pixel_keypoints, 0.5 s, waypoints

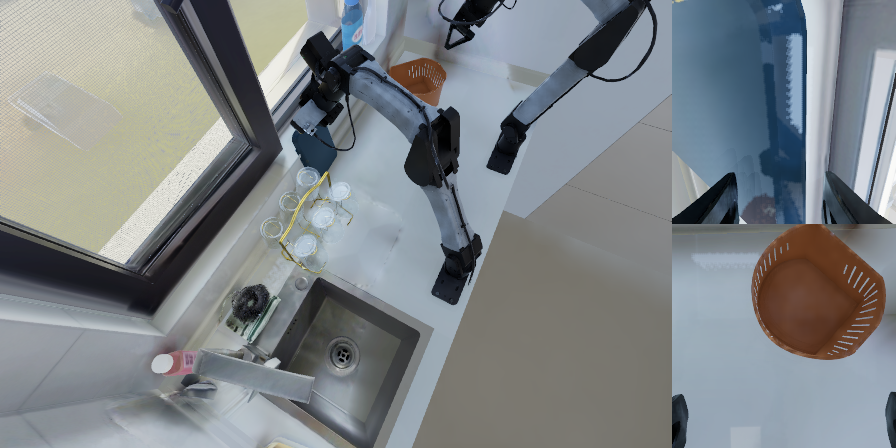R 325 -517 787, -29 20 94, 50 -80 33, 98. L -69 -298 810, -42 11 90, -76 -59 -28, 42. Camera 818, -8 -41 -91

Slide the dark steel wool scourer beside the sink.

R654154500 L487304498461323495480349500
